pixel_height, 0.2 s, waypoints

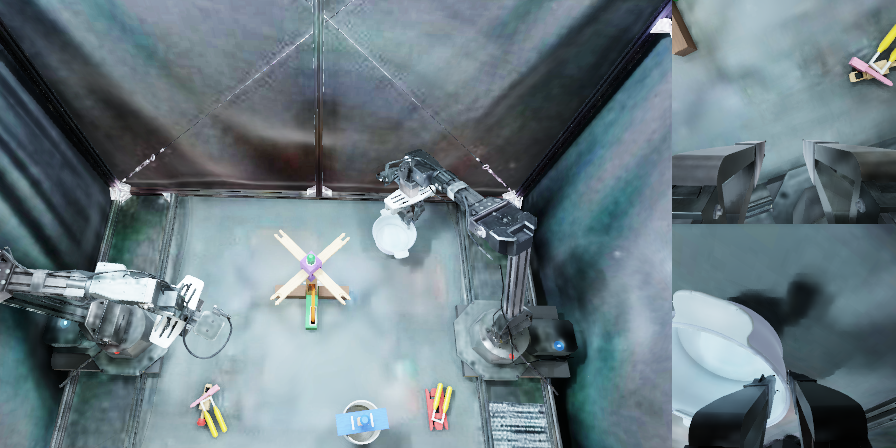R 247 1159 558, 6 92 -39, 85 17 51, 4. L -288 1036 254, 14 99 0, -40 5 -91, 28. Camera 1228, 3 90 43, 100 -3 0

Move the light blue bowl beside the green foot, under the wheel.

R401227080502500501496 L193320192500500500501
